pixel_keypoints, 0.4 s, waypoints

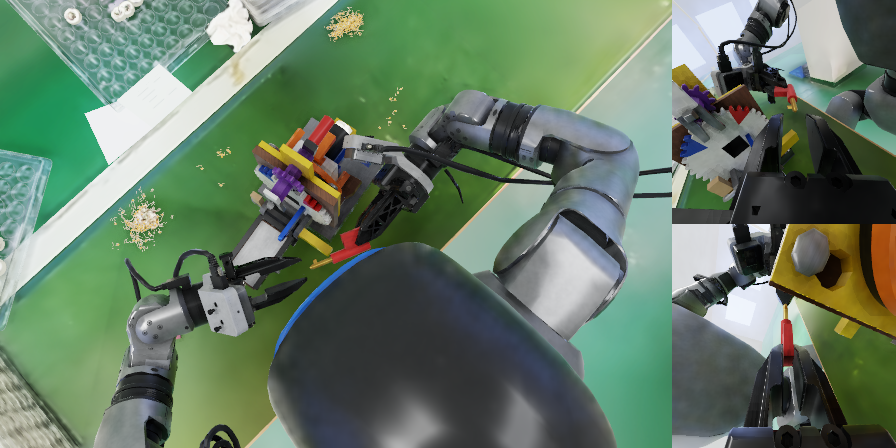R 31 16 640, -63 77 -6, -24 -12 96, 8. L -49 58 626, 93 -30 19, 27 94 19, 21. Camera 765, 0 -19 -98

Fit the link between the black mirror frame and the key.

R585408500527521506523517494 L357622496459592497451550498
